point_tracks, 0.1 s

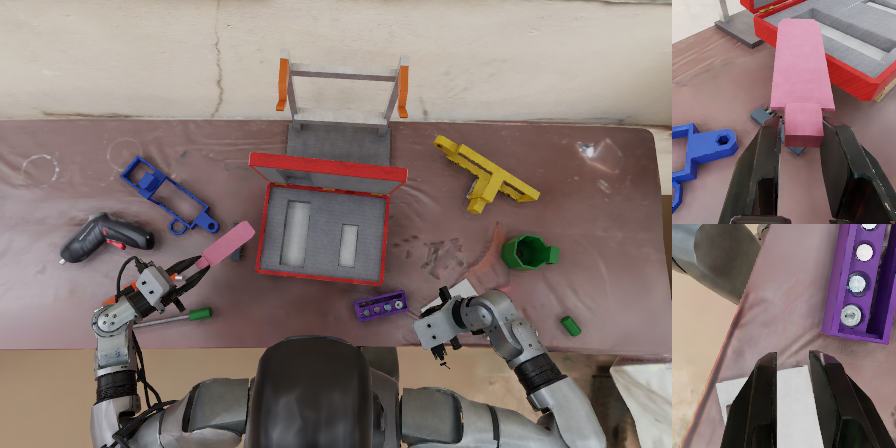R 178 193 767, -41 33 85, -37 -91 17, 16. L -258 79 742, 72 -52 47, 63 77 -11, 20. Camera 860, 2 -17 -98
0: (468.9, 313.6, 0.665)
1: (430.0, 330.4, 0.764)
2: (422.5, 312.8, 0.770)
10: (141.5, 303.7, 0.686)
11: (207.4, 273.2, 0.739)
12: (195.1, 257.0, 0.744)

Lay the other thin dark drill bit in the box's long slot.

0: (490.8, 316.9, 0.660)
1: (451.3, 331.1, 0.763)
2: (442.7, 313.4, 0.768)
10: (141.5, 303.7, 0.686)
11: (204.3, 269.3, 0.741)
12: (198.2, 261.1, 0.743)
